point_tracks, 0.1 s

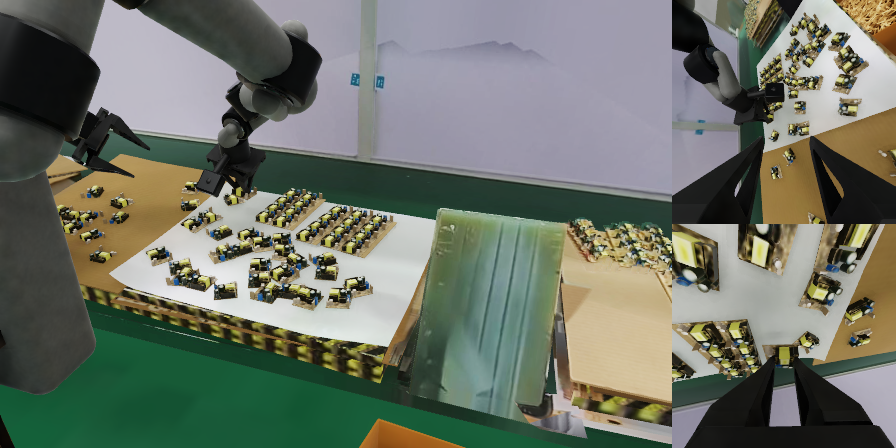R -198 -79 1091, 0 64 77, -91 -33 27, 23. L -365 -117 948, 84 46 30, -42 89 -19, 55. Camera 522, 0 -88 -48
0: (233.7, 143.0, 0.999)
1: (250.8, 189.4, 1.085)
2: (233.4, 183.1, 1.097)
10: (71.3, 126.2, 0.912)
11: (126.1, 177.9, 0.941)
12: (146.3, 142.4, 0.955)

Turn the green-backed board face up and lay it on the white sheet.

0: (229.6, 148.3, 1.020)
1: (247.3, 192.8, 1.106)
2: (239.3, 190.8, 1.112)
10: (68.7, 125.3, 0.904)
11: (124.1, 178.1, 0.946)
12: (144.5, 141.6, 0.953)
